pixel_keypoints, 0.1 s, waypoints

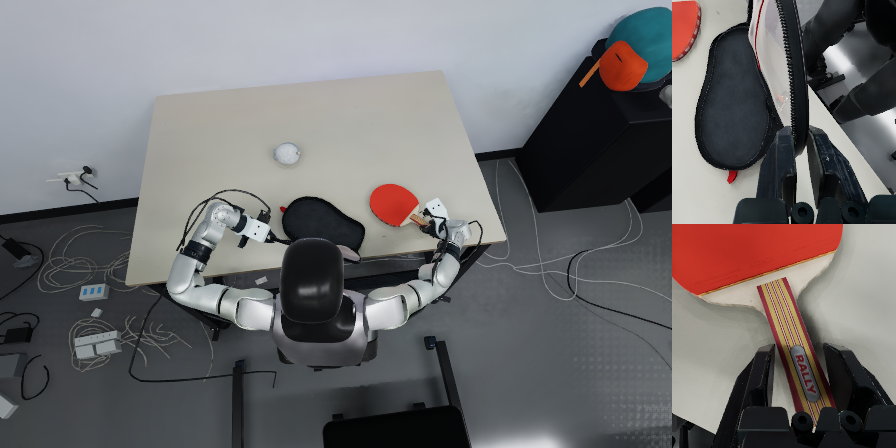R 294 4 1164, -30 -9 95, 87 -44 23, 35. L -180 40 1004, 64 37 67, -40 91 -12, 10. Camera 1052, 0 -46 -89

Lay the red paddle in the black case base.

R611508503586504506591500499 L401499500435528500438517500
